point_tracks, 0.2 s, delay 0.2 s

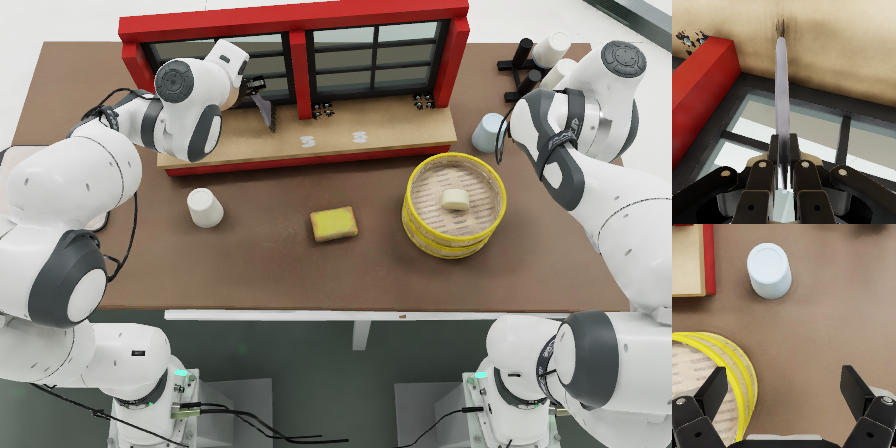R 425 -186 1108, -1 16 99, 100 -6 3, 88. L -196 -301 1180, 21 -19 96, -94 22 25, 11. Camera 1135, -1 -42 -91
0: (559.1, 116.9, 0.989)
1: (509.5, 138.7, 1.106)
2: (559.2, 135.7, 1.109)
10: (228.9, 89.3, 1.065)
11: (244.2, 94.1, 1.184)
12: (256.2, 90.3, 1.176)

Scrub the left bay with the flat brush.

10: (263.2, 88.2, 1.081)
11: (277.1, 93.4, 1.199)
12: (285.1, 91.0, 1.194)
